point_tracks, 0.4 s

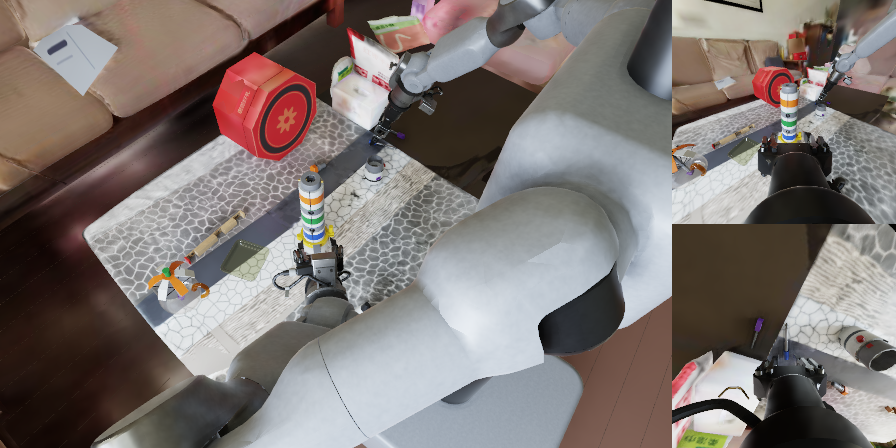R 118 -267 1386, -35 44 83, -32 77 -55, 34. L -43 36 954, -11 -44 89, 99 -10 8, 57. Camera 992, 0 -58 -82
0: (390.3, 115.5, 1.287)
1: (375.5, 134.3, 1.401)
2: (370.9, 145.7, 1.371)
10: (320.9, 269.8, 0.847)
11: (333.8, 238.9, 0.957)
12: (298.9, 242.3, 0.951)

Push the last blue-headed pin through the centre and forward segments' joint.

0: (389.7, 115.6, 1.288)
1: (373.5, 137.8, 1.393)
2: (371.7, 142.0, 1.382)
10: (320.8, 269.6, 0.846)
11: (333.8, 238.7, 0.956)
12: (298.8, 242.2, 0.951)
